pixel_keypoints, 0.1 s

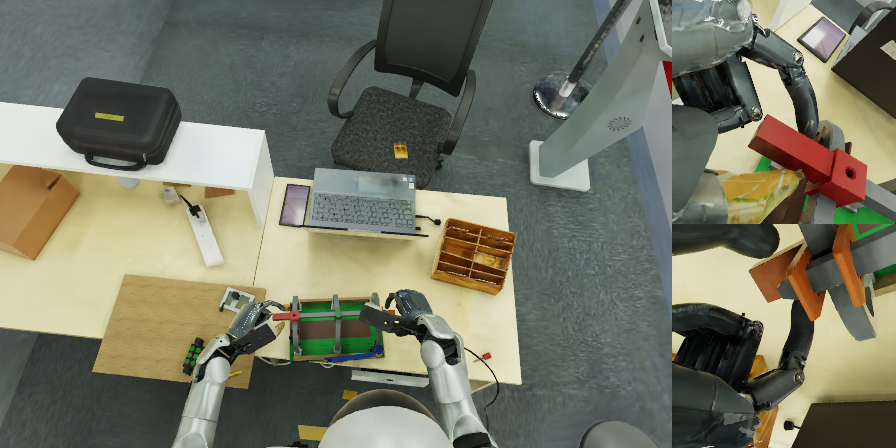R 140 241 1199, -40 40 82, -5 -91 42, 29, tips 27 109 126, 18 144 135, 2 107 74, -19 110 78, -39 109 74. L -137 242 1172, 85 15 50, 9 90 -43, 27, tips 55 -112 114, 58 -146 129, 28 -105 68, 7 -114 72, -12 -119 68. Camera 1320, 1 -46 -89

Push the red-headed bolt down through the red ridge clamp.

R576617500553650499551619501t500501500i500500500r500500500 L404635500448654499447623501t500500500i500501500r500500500l500500500
